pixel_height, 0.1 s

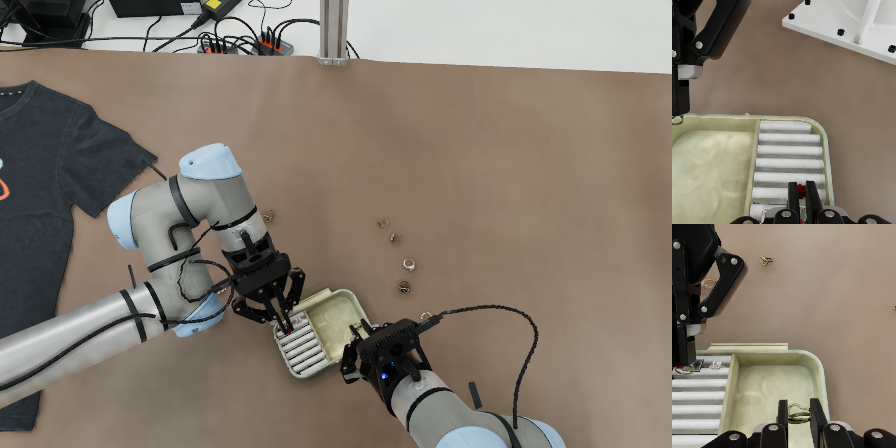R 61 764 144, -33 71 63, 88 0 47, 18. L -65 786 155, 35 70 -62, -87 0 -49, 9. Camera 844, 2 92 40, 100 -3 0

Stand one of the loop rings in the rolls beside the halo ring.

R360330079500500500482 L285326053500500500491
